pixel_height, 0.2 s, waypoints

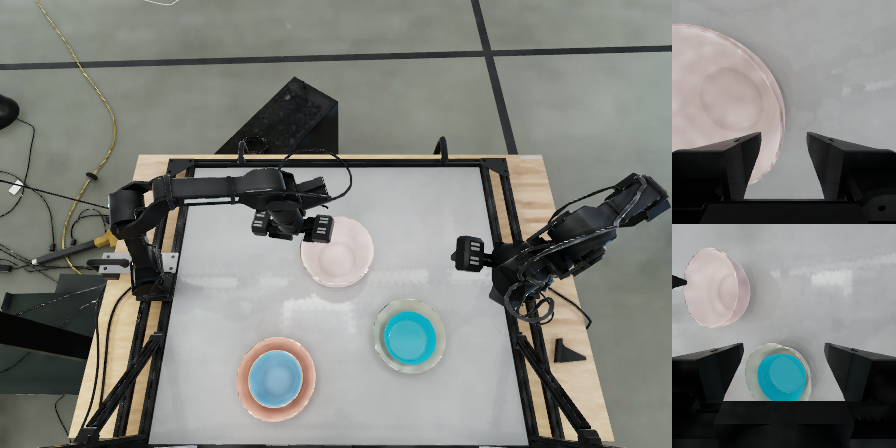R 268 763 271, -42 86 28, 90 43 1, 78. L -95 901 374, 15 99 -3, -97 15 18, 42. Camera 1008, -1 91 42, 100 1 0

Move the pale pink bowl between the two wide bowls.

R471259244500500500501 L301241091500499501500
